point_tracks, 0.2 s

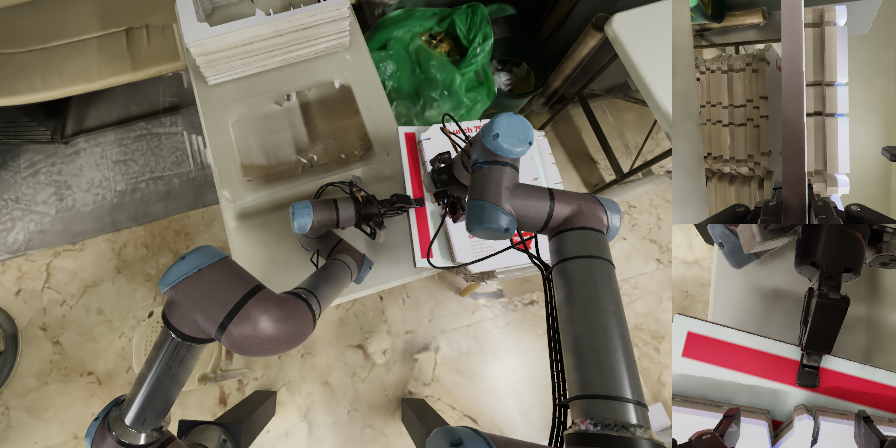R 242 -63 887, -9 25 96, -30 -93 21, 87. L 208 -50 959, 98 -11 19, 15 -28 -95, 17. Camera 1036, -3 -26 -96
0: (459.7, 178.6, 0.772)
1: (447.1, 218.6, 0.876)
2: (430.6, 176.8, 0.899)
10: (372.6, 209.3, 0.937)
11: (420.5, 202.0, 0.942)
12: (415.3, 206.7, 0.977)

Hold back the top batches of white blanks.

0: (455.0, 181.7, 0.773)
1: (443.1, 221.6, 0.876)
2: (426.6, 179.9, 0.900)
10: (372.3, 208.5, 0.933)
11: (419.2, 202.2, 0.946)
12: (416.4, 204.8, 0.965)
